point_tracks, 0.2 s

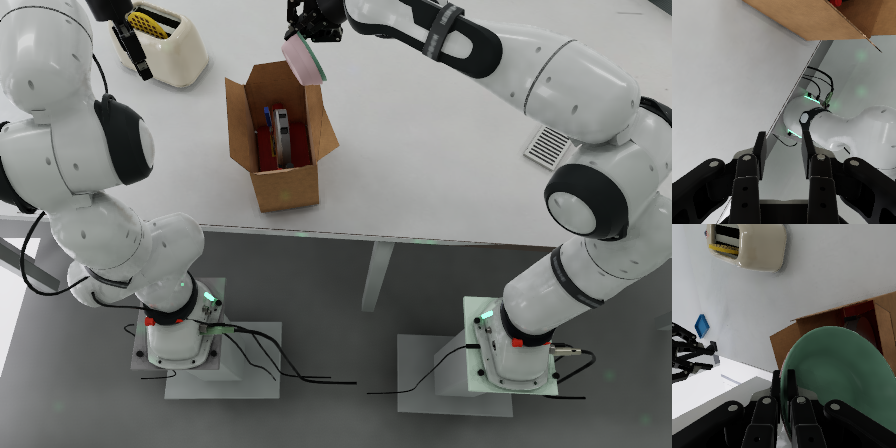R -86 -369 994, -67 21 71, 72 41 56, 8. L -390 -310 1034, 24 76 60, 45 46 -76, 34. Camera 1129, 1 -41 -91
0: (332.6, 3.4, 0.909)
1: (286.3, 30.9, 0.986)
2: (297.3, 39.7, 1.002)
10: (114.3, 12.0, 0.961)
11: (146.3, 74.8, 1.013)
12: (142.0, 68.7, 1.054)

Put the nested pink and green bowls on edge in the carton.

0: (322.1, 9.8, 0.890)
1: (278.5, 38.6, 0.972)
2: (285.9, 46.4, 0.981)
10: (114.2, 12.1, 0.961)
11: (146.3, 74.9, 1.013)
12: (141.9, 68.7, 1.054)
